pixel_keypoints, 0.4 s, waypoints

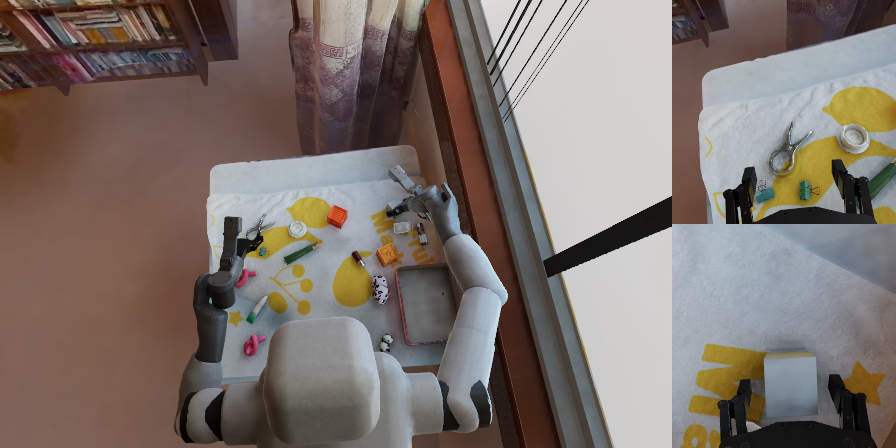R 218 -60 1371, -25 3 97, 80 -56 22, 72. L -271 30 1161, 4 -53 85, 100 7 0, 72. Camera 1282, 0 -38 -92

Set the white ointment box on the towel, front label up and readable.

R576471503552485504569466502
